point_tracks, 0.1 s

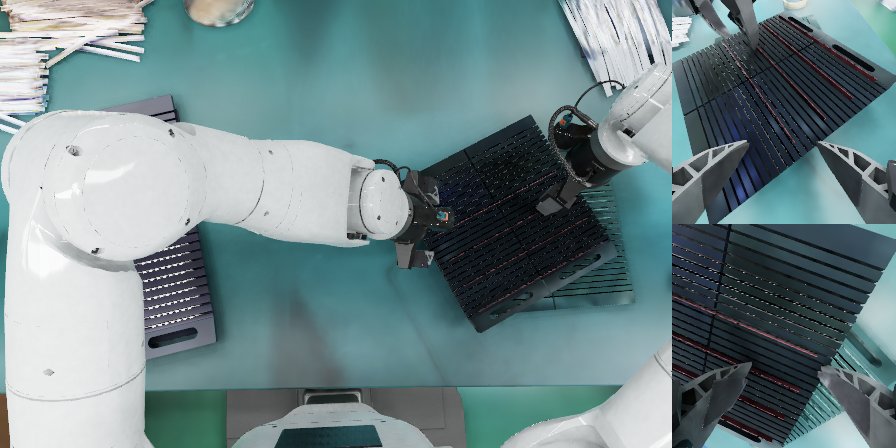R 379 -55 827, -10 31 94, 66 -69 30, 79. L 160 5 813, 54 14 83, -12 99 -9, 79. Camera 859, 0 -20 -98
0: (602.0, 161.0, 0.714)
1: (542.9, 211.4, 0.812)
2: (573.2, 172.8, 0.842)
10: (400.6, 216.5, 0.713)
11: (428.6, 256.5, 0.808)
12: (434.4, 198.3, 0.817)

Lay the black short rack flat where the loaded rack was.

0: (587.1, 163.1, 0.713)
1: (528.0, 213.3, 0.810)
2: (558.9, 175.8, 0.842)
10: (392.9, 209.2, 0.711)
11: (422.6, 250.1, 0.806)
12: (429.5, 191.7, 0.813)
